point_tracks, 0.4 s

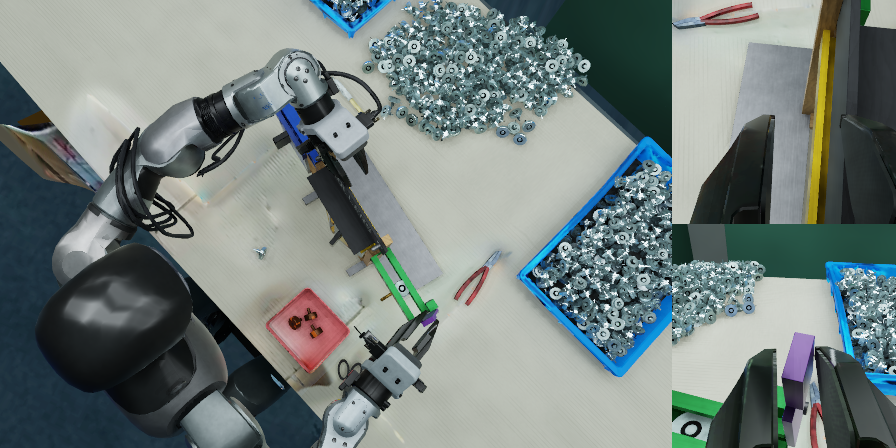R 126 136 752, 66 -70 27, 74 66 -11, 13. L 26 -71 779, 46 72 52, -80 59 -10, 24. Camera 1013, 0 -16 -99
0: (371.5, 390.0, 0.720)
1: (418.3, 314.0, 0.754)
2: (436.5, 330.3, 0.750)
10: (313.8, 104.8, 0.716)
11: (342.2, 183.4, 0.777)
12: (366.7, 165.5, 0.781)

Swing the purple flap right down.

0: (368.3, 391.5, 0.728)
1: (415.4, 319.7, 0.771)
2: (426.2, 329.2, 0.770)
10: (313.3, 104.6, 0.713)
11: (342.5, 183.7, 0.772)
12: (367.0, 165.9, 0.776)
